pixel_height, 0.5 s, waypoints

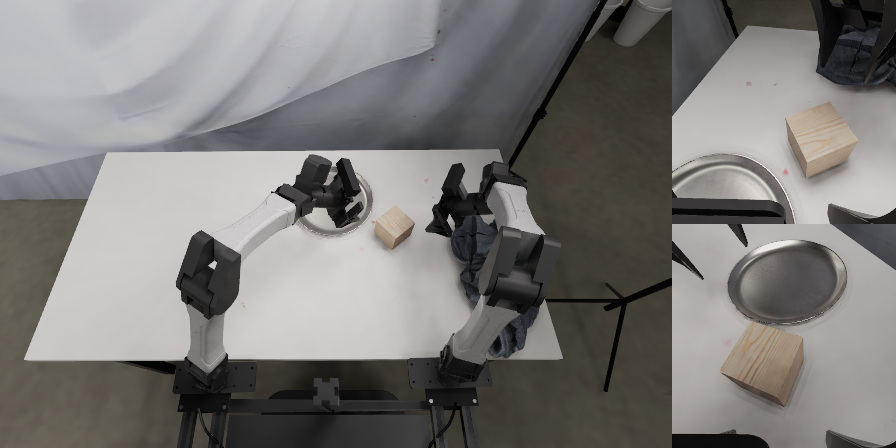R 263 857 483, -72 63 29, 46 12 88, 74. L 34 832 508, 78 56 28, 29 8 -95, 73. Camera 975, -1 88 48, 100 1 0

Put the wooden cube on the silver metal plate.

R422216124515473508500 L369212119501528501501
